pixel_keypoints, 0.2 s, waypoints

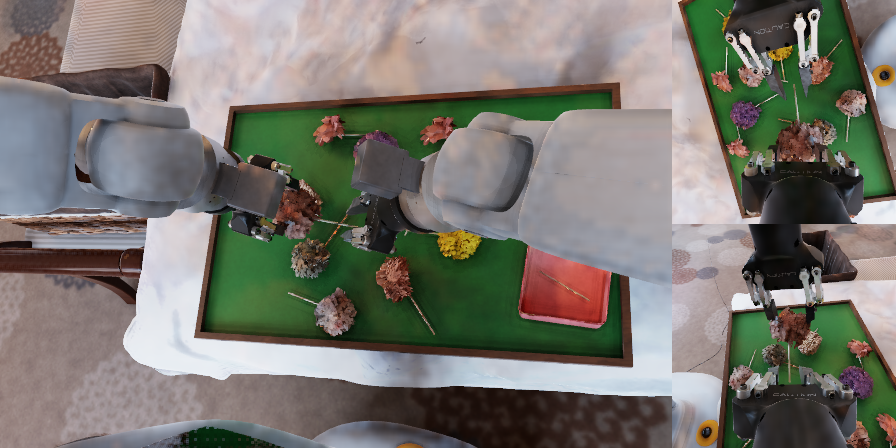R 16 0 764, -38 14 91, 23 -94 24, 31. L -58 -19 784, 35 14 93, -29 96 -3, 49. Camera 914, -28 -29 -91

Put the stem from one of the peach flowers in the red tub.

R552482519507515521510493511 L412453500452494501460463499
